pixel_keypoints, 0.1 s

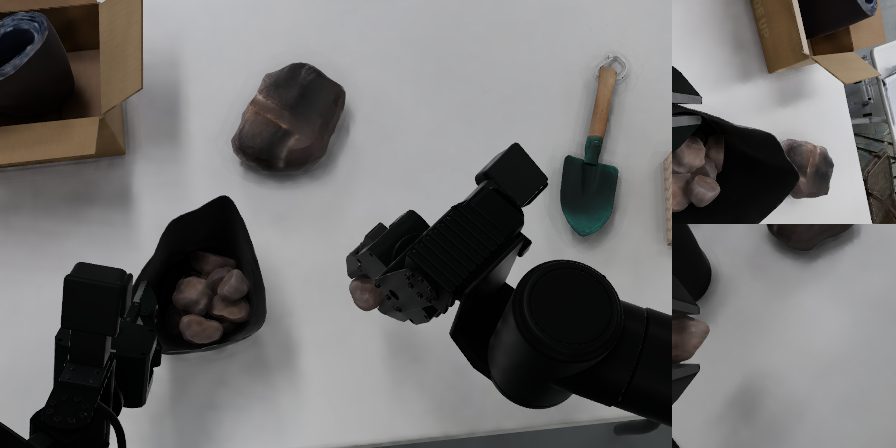R 40 56 920, -27 19 94, 66 75 4, 37. L -191 70 914, 6 -47 88, 98 17 3, 9. Camera 1031, 0 -31 -95

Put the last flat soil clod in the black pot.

R563564491512576492525601491 L264728500309614500289609500
